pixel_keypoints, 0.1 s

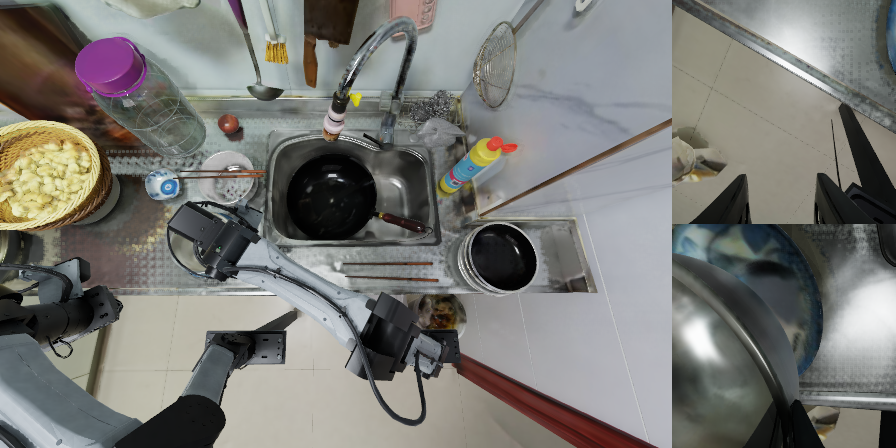R -249 63 576, -43 15 89, 86 38 35, 5. L -453 170 481, -26 20 95, 85 -42 32, 32. Camera 704, 1 -25 -97

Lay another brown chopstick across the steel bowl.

R386530553383531548391534543 L226641494294607499262629503
